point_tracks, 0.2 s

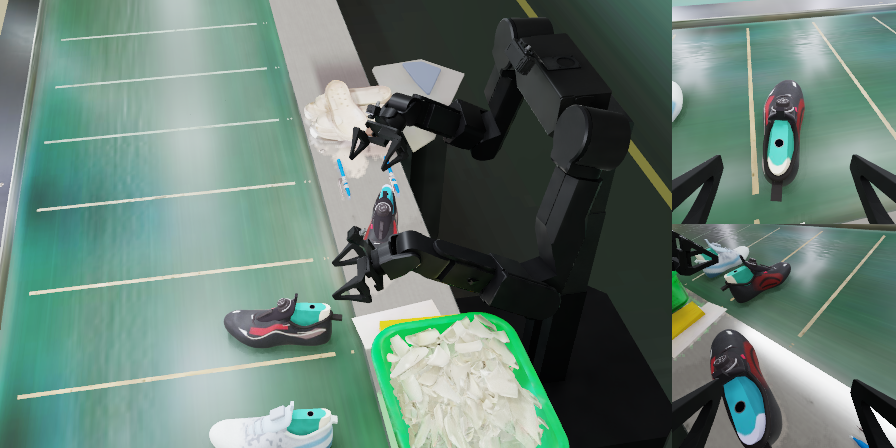R 80 -155 2170, -53 81 -24, -74 -31 60, 99. L 4 116 1879, -88 37 30, -1 -64 77, 99. Camera 1449, 0 -76 -64
0: (393.8, 122.1, 2.199)
1: (387.4, 167.3, 2.135)
2: (350.3, 154.2, 2.206)
10: (388.9, 258.5, 1.843)
11: (337.9, 259.8, 1.925)
12: (338.3, 298.4, 1.833)

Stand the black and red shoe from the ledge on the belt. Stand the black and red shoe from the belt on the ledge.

0: (392.4, 122.3, 2.191)
1: (393.5, 169.6, 2.133)
2: (351.6, 157.9, 2.189)
10: (376.4, 263.2, 1.836)
11: (327.8, 265.6, 1.923)
12: (326.6, 304.6, 1.831)
